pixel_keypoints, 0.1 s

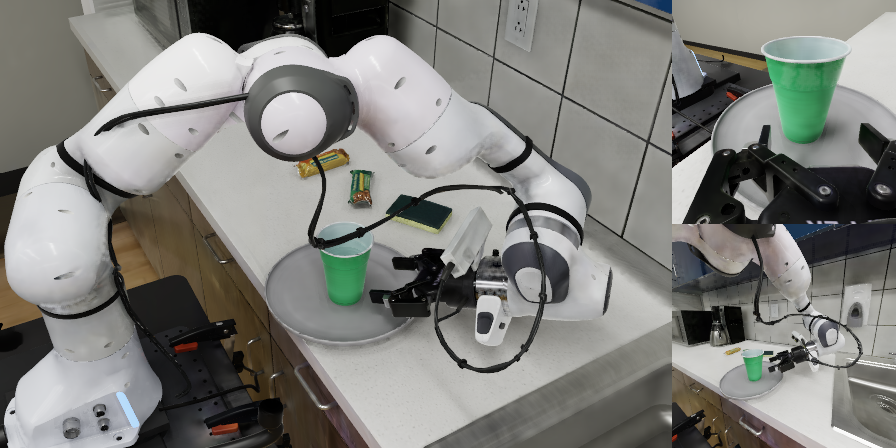R 73 88 1160, -86 -1 51, 44 -52 73, 88. Camera 818, -1 -81 -59

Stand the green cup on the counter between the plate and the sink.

R580583521499609523527552521
